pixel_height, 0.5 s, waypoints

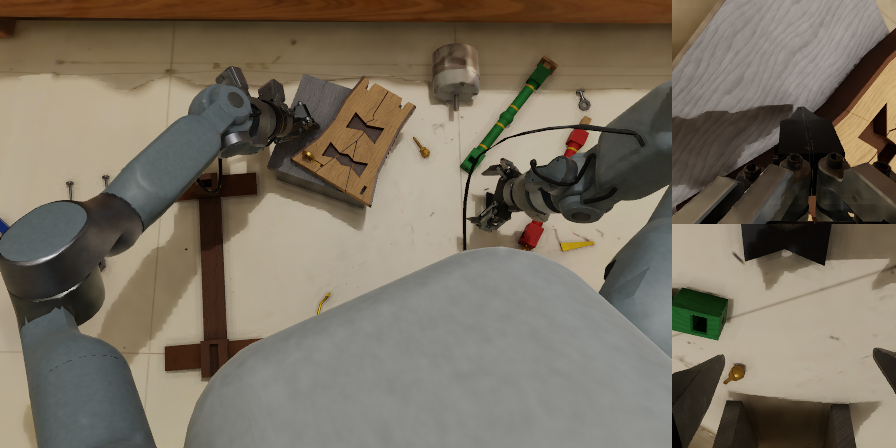R 274 1118 301, -34 92 20, -34 8 -94, 94. L -37 1088 436, 48 83 28, 77 -55 33, 0. Camera 1203, 0 98 22, 100 0 0

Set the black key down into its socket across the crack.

R504203069486511490501 L317126115
